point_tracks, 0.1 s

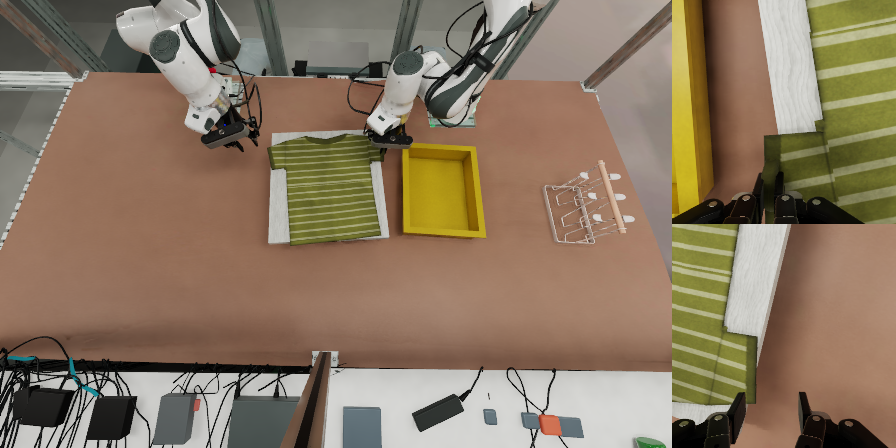R -287 -258 858, 17 31 94, -94 32 7, 49. L 173 -271 953, 0 33 94, -100 -8 3, 12. Camera 936, 0 -32 -95
0: (228.0, 120.7, 0.746)
1: (258.2, 141.8, 0.856)
2: (238.9, 149.0, 0.860)
10: (389.8, 127.1, 0.840)
11: (379.0, 149.2, 0.954)
12: (387.8, 149.8, 0.953)

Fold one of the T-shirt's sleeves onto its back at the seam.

0: (228.2, 120.6, 0.746)
1: (258.3, 141.7, 0.856)
2: (238.9, 148.9, 0.861)
10: (390.1, 126.7, 0.840)
11: (380.8, 148.8, 0.954)
12: (386.3, 149.2, 0.953)
